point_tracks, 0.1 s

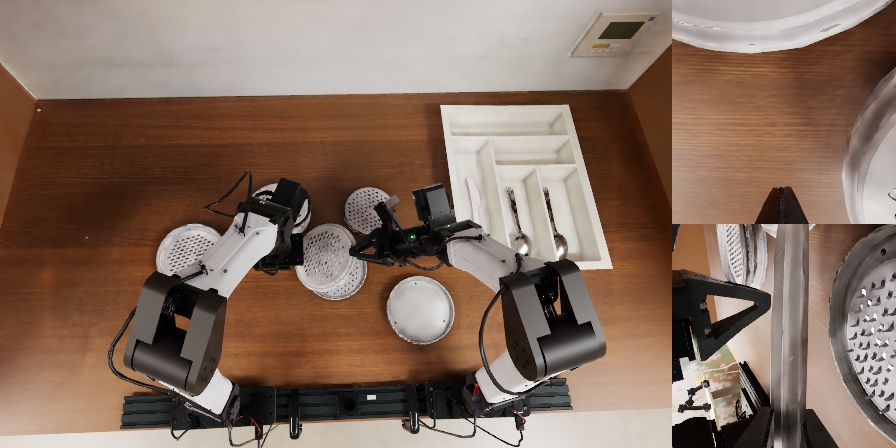R 41 59 859, -91 20 37, 42 33 84, 12. L -116 83 896, -2 38 93, 100 -4 4, 0. Camera 931, 2 -36 -93
0: (413.0, 241.8, 0.815)
1: (353.2, 250.6, 0.846)
2: (359.1, 254.8, 0.873)
10: (275.4, 244.0, 0.785)
11: (286.5, 262.3, 0.897)
12: (277.2, 262.8, 0.896)

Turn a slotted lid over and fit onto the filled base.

0: (412.0, 244.9, 0.823)
1: (353.9, 254.3, 0.860)
2: (357.6, 256.8, 0.876)
10: (278.6, 245.9, 0.798)
11: (289.3, 263.8, 0.910)
12: (280.1, 264.3, 0.909)
